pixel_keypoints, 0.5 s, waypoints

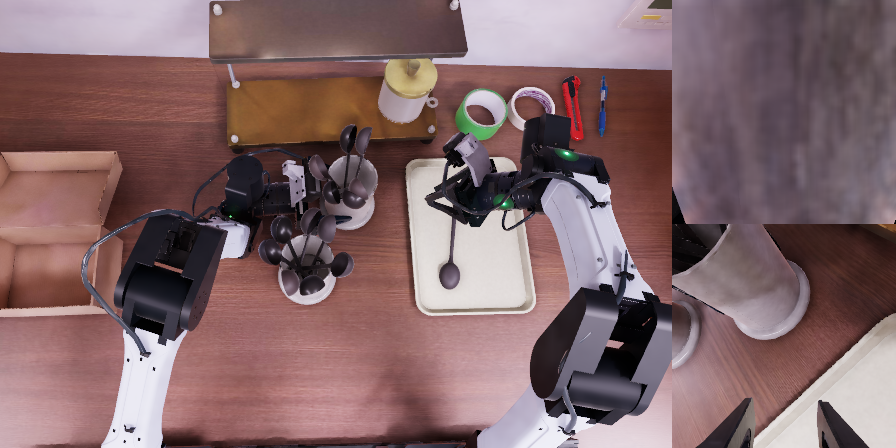R 170 -48 799, -70 1 71, 58 -58 58, 32. L 12 -51 869, 99 -6 13, 9 95 -28, 84. Camera 864, 5 -29 -96

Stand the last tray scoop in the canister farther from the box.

R663494477602494519624481502 L442465500510496502506426497
